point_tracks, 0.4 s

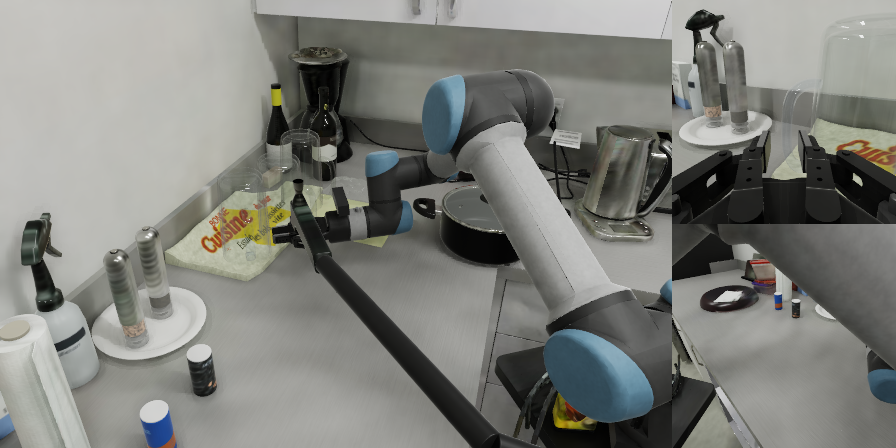R -126 24 1235, -99 14 -9, -15 -51 85, 26. Camera 754, 0 -86 -51
0: (332.6, 227.1, 1.246)
1: (281.4, 239.8, 1.215)
2: (280.0, 229.2, 1.254)

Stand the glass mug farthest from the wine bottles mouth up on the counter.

0: (332.0, 229.2, 1.247)
1: (280.8, 241.9, 1.216)
2: (279.5, 231.4, 1.255)
